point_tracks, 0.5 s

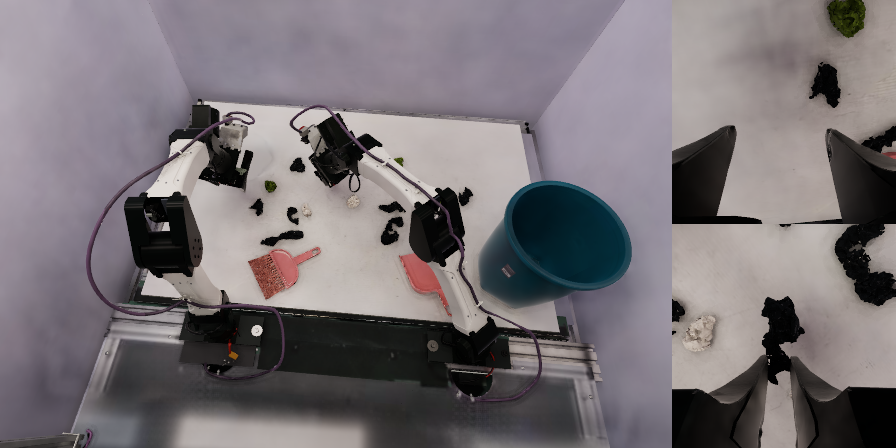R -24 -128 1036, -40 3 92, 70 -63 33, 15. L -288 -111 988, 9 9 99, 97 23 -11, 72. Camera 947, 1 -46 -89
0: (345.5, 172.6, 0.926)
1: (323.3, 182.9, 1.030)
2: (332.1, 175.7, 1.041)
10: (211.8, 173.2, 0.869)
11: (246.5, 186.9, 0.983)
12: (214.8, 179.7, 0.993)

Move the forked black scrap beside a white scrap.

0: (339.1, 181.0, 0.963)
1: (318.7, 191.4, 1.067)
2: (326.0, 184.5, 1.078)
10: (214.8, 183.0, 0.858)
11: (247.8, 195.4, 0.974)
12: (214.6, 189.4, 0.979)
